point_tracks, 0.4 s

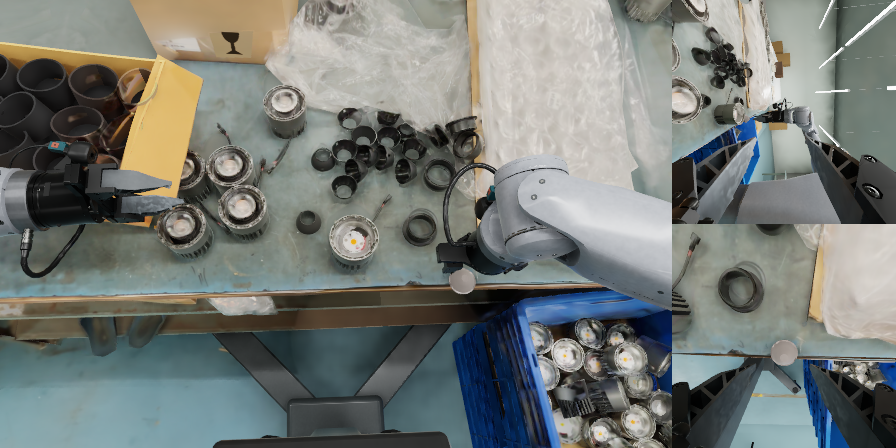R 212 71 736, 0 36 93, 100 -3 1, 61. L -211 -33 592, 100 -4 8, 7 -31 -95, 57. Camera 777, 0 -36 -93
0: (495.4, 245.0, 0.623)
1: (445.4, 269.9, 0.735)
2: (496.7, 268.1, 0.736)
10: (70.3, 200.9, 0.581)
11: (160.5, 186.2, 0.555)
12: (177.1, 208.3, 0.628)

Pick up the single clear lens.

0: (495.5, 245.1, 0.623)
1: (445.5, 269.9, 0.735)
2: (496.5, 268.1, 0.736)
10: (79.8, 201.1, 0.589)
11: (167.2, 186.0, 0.558)
12: (184.7, 209.5, 0.630)
